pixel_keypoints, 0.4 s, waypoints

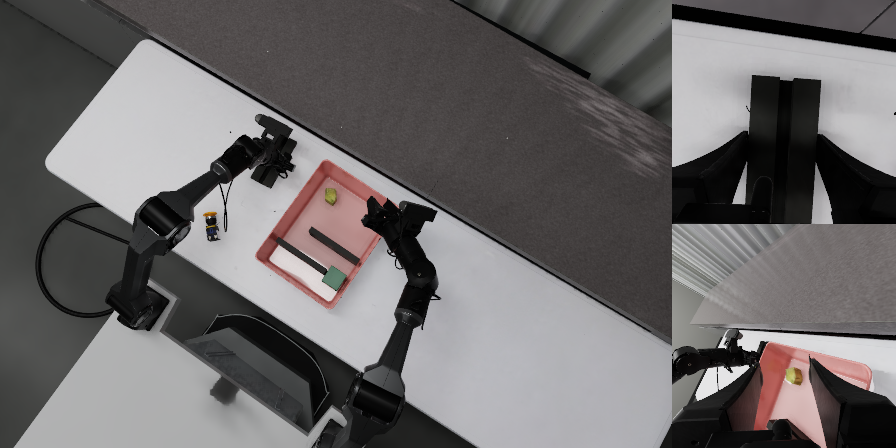R 102 -46 1125, -32 -71 63, 80 16 58, 45. L -166 -189 1345, 17 -12 98, 88 46 -10, 63. Camera 1303, 0 -19 -98

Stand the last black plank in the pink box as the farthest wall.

R548506515511447494528448497 L427386461453397465430380464
